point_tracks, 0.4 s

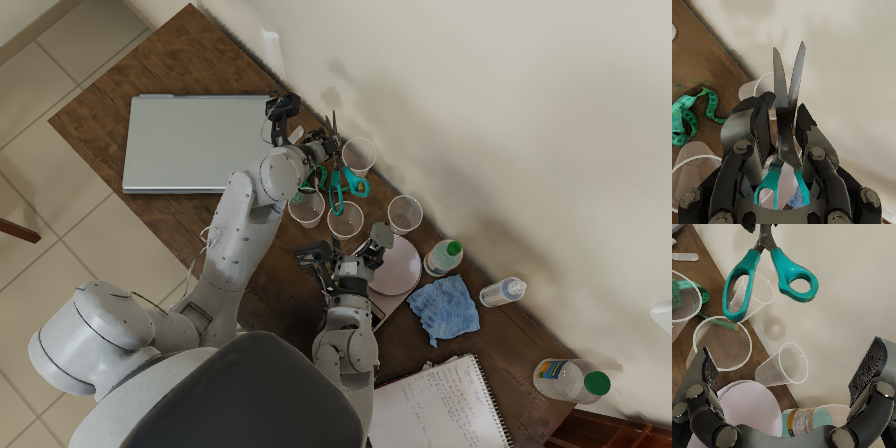R 45 6 1067, 11 -91 40, 75 -19 -63, 121. L -8 -169 1096, 46 -41 79, 81 -18 -56, 17. Camera 1251, 0 -24 -97
0: (353.3, 285.3, 1.018)
1: (332.4, 233.5, 1.111)
2: (388.0, 220.0, 1.022)
10: (301.7, 159.2, 1.001)
11: (339.2, 138.2, 1.086)
12: (324.7, 143.0, 1.106)

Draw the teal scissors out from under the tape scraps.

0: (353.3, 285.3, 1.018)
1: (332.4, 233.5, 1.111)
2: (388.1, 220.0, 1.022)
10: (304.5, 164.3, 1.000)
11: (339.8, 144.6, 1.088)
12: (332.0, 147.2, 1.100)
